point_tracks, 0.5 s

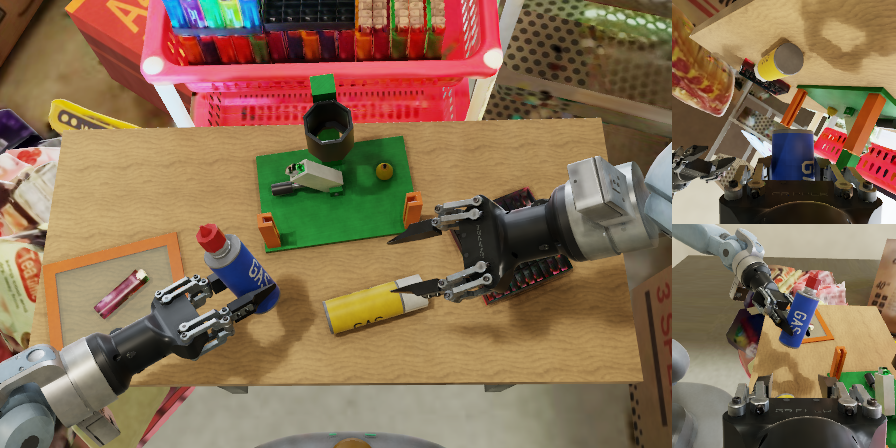R 65 44 671, -80 24 55, -5 -94 34, 51. L -88 63 733, 83 -46 33, -54 -49 69, 44. Camera 1364, -4 -34 -94
0: (506.4, 239.2, 0.605)
1: (401.0, 298.9, 0.659)
2: (395.1, 233.7, 0.683)
10: (162.6, 332.6, 0.694)
11: (246.3, 264.1, 0.755)
12: (271.8, 294.4, 0.712)

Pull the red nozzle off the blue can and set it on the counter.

0: (436.2, 231.1, 0.633)
1: (347.0, 300.3, 0.683)
2: (334.8, 239.1, 0.707)
10: (190.7, 349.4, 0.724)
11: (272.0, 287.1, 0.777)
12: (281.9, 299.0, 0.769)
